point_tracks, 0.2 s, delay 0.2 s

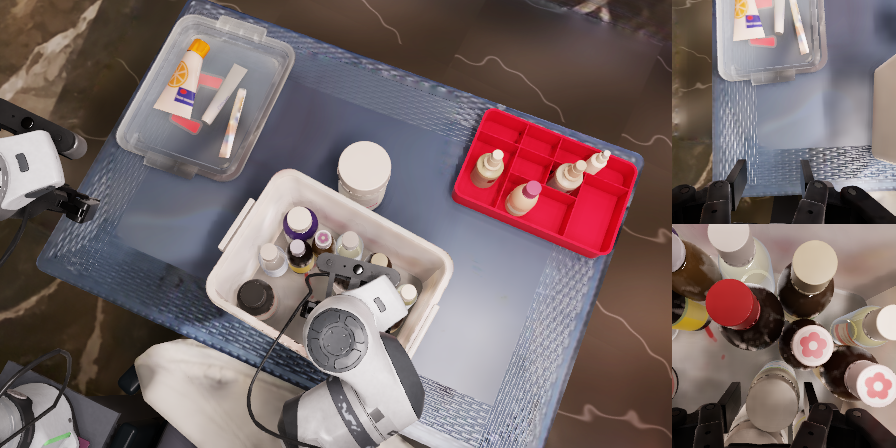R 20 152 1008, 6 7 100, 97 24 -7, 56. L -372 -38 860, 12 4 99, 90 43 -12, 48. Camera 1113, 0 -26 -97
0: (344.8, 321.1, 0.889)
1: (326.0, 308.6, 1.011)
2: (370.0, 320.1, 1.005)
10: (23.6, 189.0, 0.741)
11: (96.7, 207.5, 0.856)
12: (56.5, 187.3, 0.864)

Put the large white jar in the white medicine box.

0: (345.2, 311.3, 0.845)
1: (326.2, 299.5, 0.967)
2: (371.3, 313.3, 0.961)
10: (23.6, 188.8, 0.741)
11: (96.7, 207.5, 0.856)
12: (56.4, 187.3, 0.864)
